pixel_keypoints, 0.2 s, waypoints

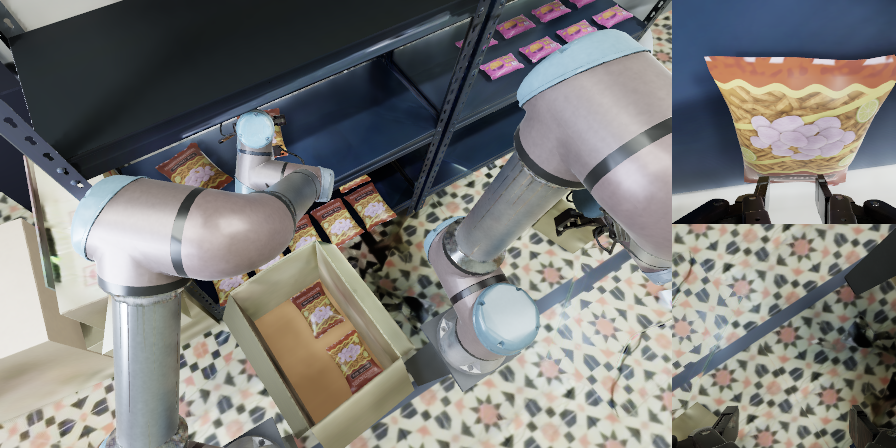R 605 23 981, 0 44 90, -100 -6 3, 87. L -213 -287 1096, -15 -30 94, -98 20 -9, 40. Camera 1481, 0 -45 -89

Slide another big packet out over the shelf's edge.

R767480500757516500717512499 L424358532414357529438351529
